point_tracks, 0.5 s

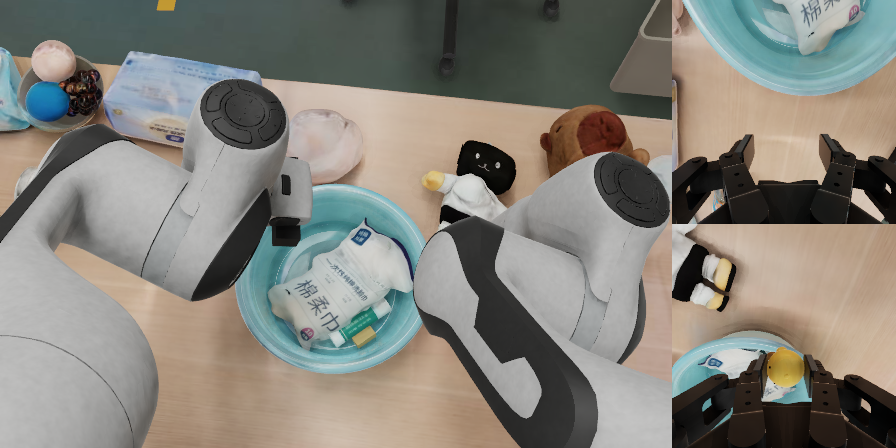R 136 83 877, -29 34 90, 11 94 -32, 31. L -149 22 891, -23 34 91, 5 94 -33, 58. Camera 1020, 0 -27 -96
0: (502.6, 265.7, 0.769)
1: (448.9, 274.2, 0.885)
2: (456.1, 316.8, 0.869)
10: (219.8, 206.6, 0.781)
11: (210.0, 274.5, 0.878)
12: (210.7, 211.9, 0.904)

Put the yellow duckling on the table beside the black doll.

0: (556.1, 277.1, 0.804)
1: (500.1, 292.9, 0.916)
2: (501.2, 309.1, 0.910)
10: (286.8, 229.5, 0.775)
11: (268.3, 296.6, 0.870)
12: (259.7, 233.4, 0.895)
